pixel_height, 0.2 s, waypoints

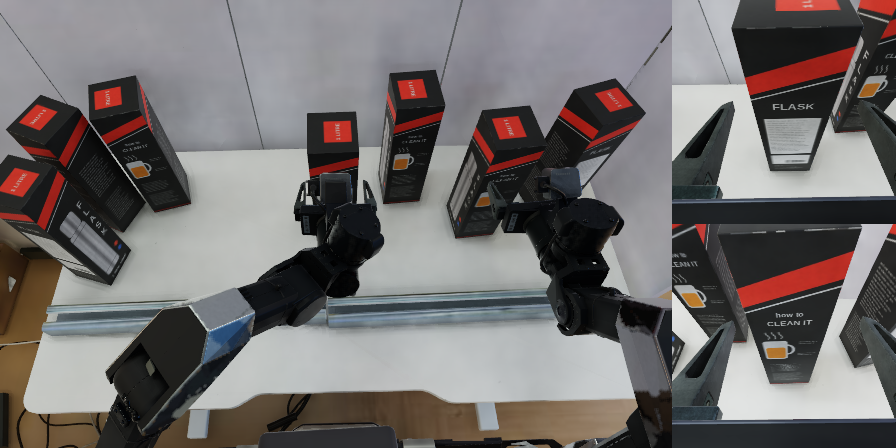R 299 632 423, -9 27 96, 100 -1 9, 97. L -11 626 417, -4 26 97, 100 1 4, 97. Camera 891, -1 87 49, 100 1 0

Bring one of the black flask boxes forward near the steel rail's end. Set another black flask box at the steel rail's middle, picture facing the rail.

R521186259500499500500 L335189265500500500500
